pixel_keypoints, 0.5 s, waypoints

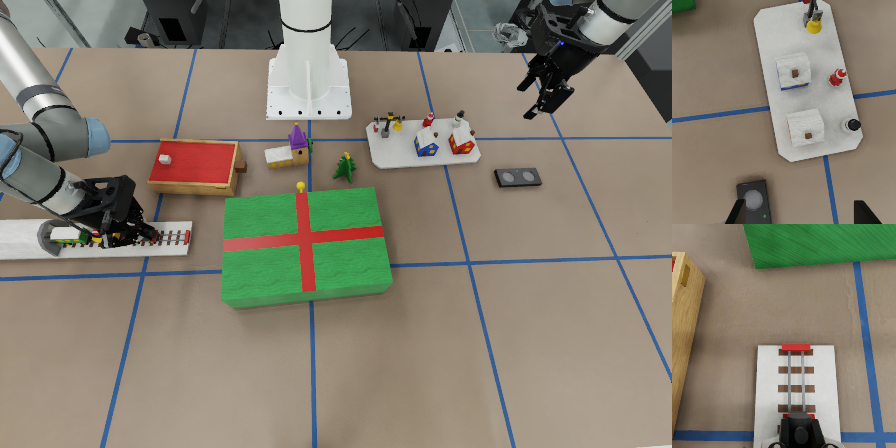R -445 20 693, 22 40 89, 4 91 -42, 22. L 447 -287 707, -19 40 90, 9 -90 42, 88. Camera 707, 5 -42 -91

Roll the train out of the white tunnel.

R279478502325507495324518508 L730254500682298500690347500
